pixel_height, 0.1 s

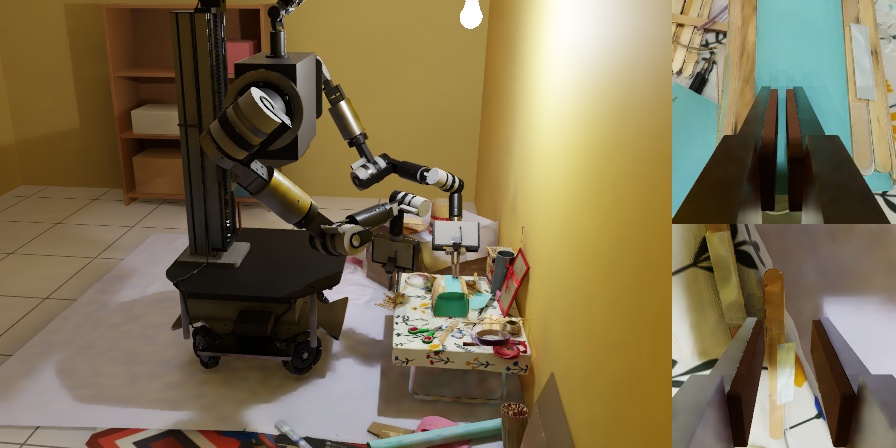R 184 881 1833, 0 100 1, -88 -1 48, 20. L 364 811 1780, -7 77 -64, -100 0 10, 3. Base. Camera 914, 0 34 94, 100 0 0

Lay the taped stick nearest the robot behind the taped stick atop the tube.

R395289029498500499501 L455274103500500500499 B500500500
